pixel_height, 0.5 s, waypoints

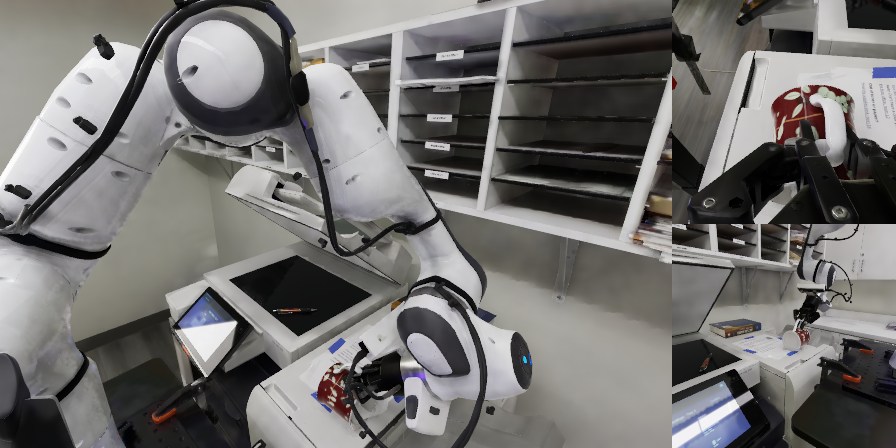R 29 514 518, -61 60 52, 66 2 75, 24. Camera 616, 0 34 94, 100 1 0

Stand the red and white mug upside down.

R353373112502500500501
